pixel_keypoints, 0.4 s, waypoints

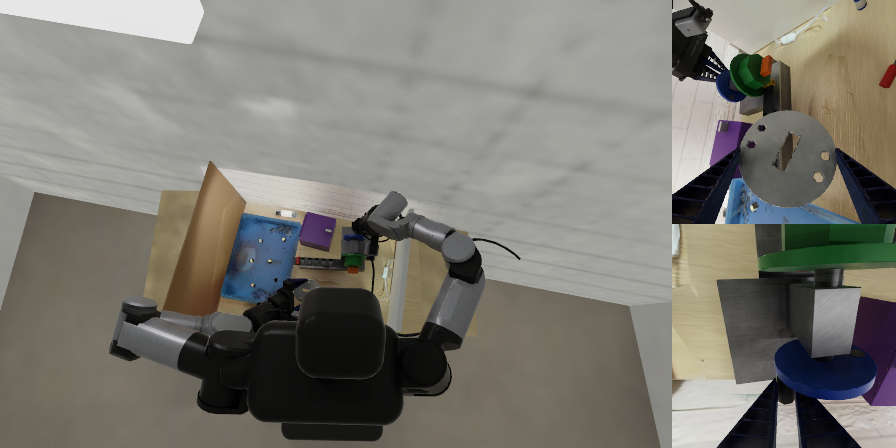R 98 31 1325, -17 29 94, -98 -9 -15, 17. L -104 231 1210, 67 -26 69, -6 91 40, 92. Camera 1362, 1 -30 -95

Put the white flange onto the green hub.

R535499500529513499523512501 L455606504480598502488578498
